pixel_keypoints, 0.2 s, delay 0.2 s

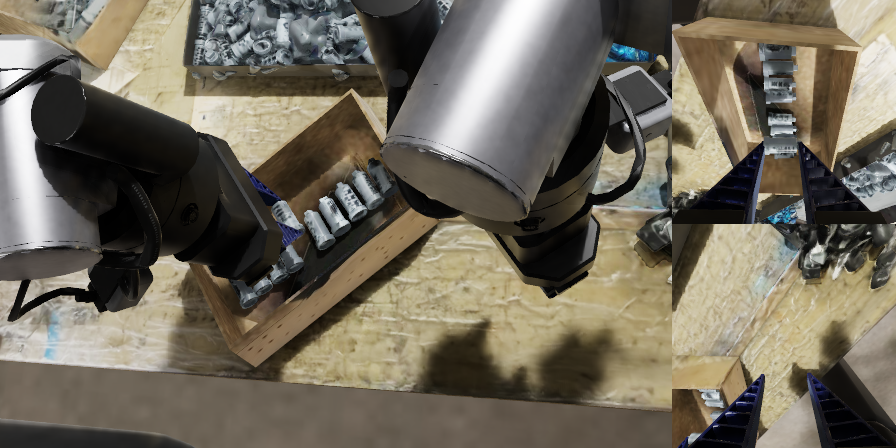R 135 15 611, 27 25 93, 52 78 -36, 45. L -47 -5 698, 39 14 91, -52 -78 34, 35. Camera 714, -26 -25 -93

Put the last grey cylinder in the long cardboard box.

R671462500659484499707579502 L392487575454506555465533573
